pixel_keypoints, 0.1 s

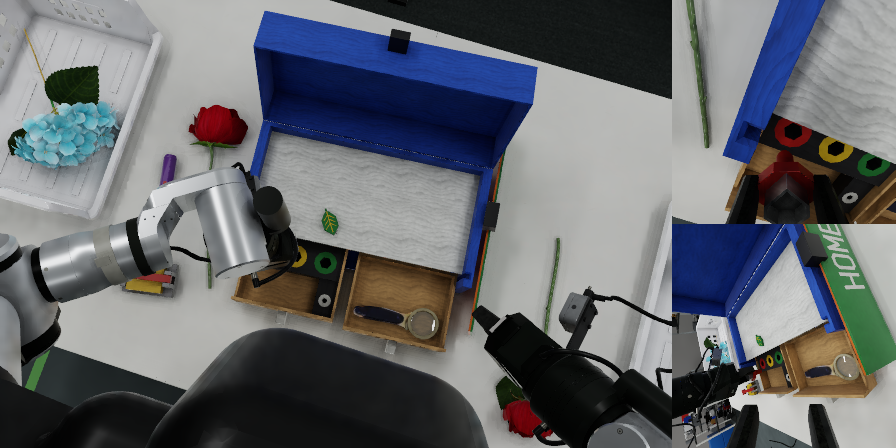R 201 134 846, -46 -47 75, 51 55 66, 37. L -119 51 988, 2 22 98, 98 -21 3, 39. Camera 1071, 0 -19 -98

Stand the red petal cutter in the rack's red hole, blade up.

R715738500641634498658665502 L413521501431541500419545501
